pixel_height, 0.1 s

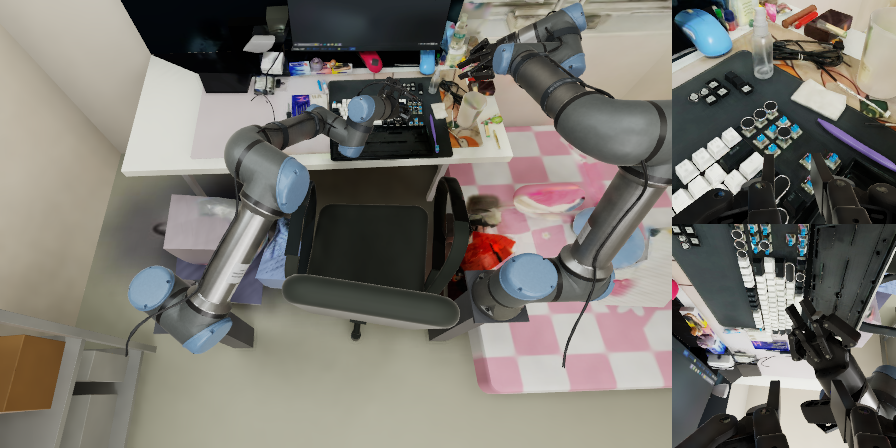R 385 823 912, -77 63 9, -3 11 -99, 36. L 234 996 925, 58 59 57, 70 0 -71, 26. Camera 1101, -1 91 42, 100 1 0

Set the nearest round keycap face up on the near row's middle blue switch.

R462071278500500500499 L404108105500500500499
